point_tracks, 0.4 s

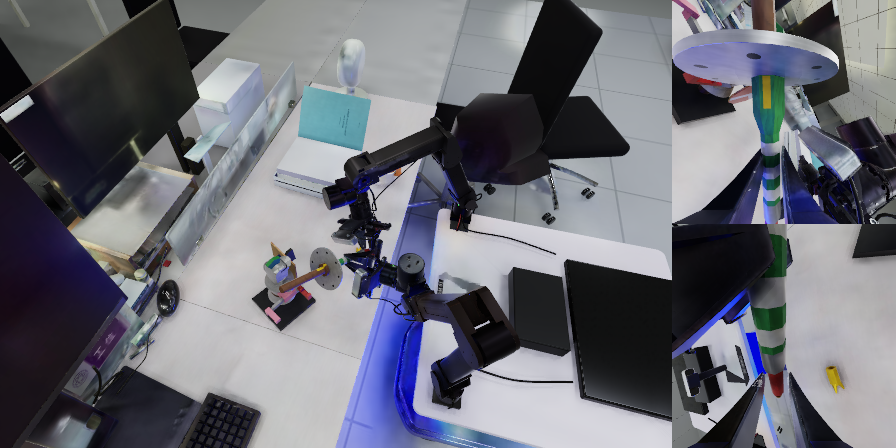R 92 68 1081, 20 91 36, -74 -10 67, 26. L 29 96 1011, -89 -28 35, 13 -91 -40, 18. Camera 1023, 0 -62 -79
0: (361.1, 208.6, 1.038)
1: (375.3, 249.0, 1.066)
2: (362.3, 246.8, 1.096)
10: (389.8, 275.4, 0.969)
11: (348.1, 254.1, 1.003)
12: (346.1, 266.6, 1.019)

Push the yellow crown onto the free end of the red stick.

0: (359.6, 199.2, 1.031)
1: (373.6, 239.9, 1.061)
2: (360.2, 237.8, 1.091)
10: (389.8, 275.4, 0.969)
11: (347.6, 257.1, 1.007)
12: (346.5, 263.7, 1.015)
